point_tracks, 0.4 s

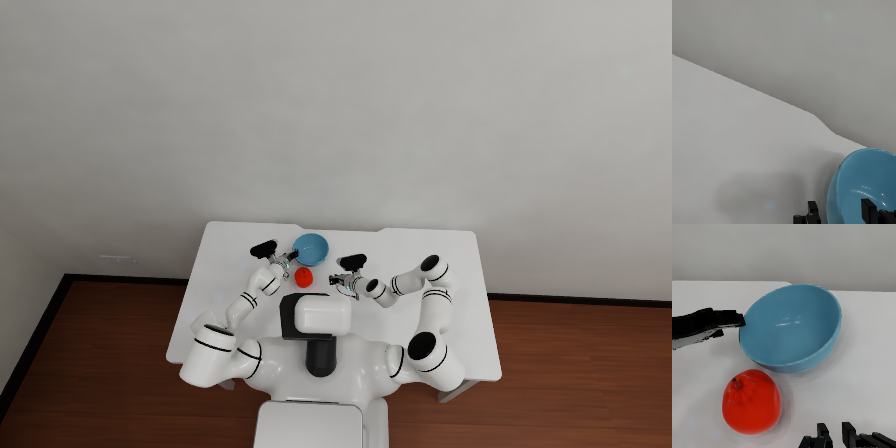R -8 203 1378, -44 0 90, 89 -13 43, 17. L -182 118 1434, 10 -18 98, 91 -38 -16, 42. Camera 1344, -2 -56 -83
0: (348.7, 281.7, 1.270)
1: (329.6, 278.3, 1.369)
2: (338.2, 276.4, 1.386)
10: (282.8, 262.3, 1.317)
11: (297.2, 250.8, 1.429)
12: (283.3, 256.4, 1.439)

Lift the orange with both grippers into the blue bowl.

0: (345.8, 281.9, 1.271)
1: (327.0, 278.4, 1.371)
2: (335.6, 276.5, 1.387)
10: (273.8, 275.6, 1.283)
11: (289.4, 265.8, 1.395)
12: (280.7, 267.9, 1.404)
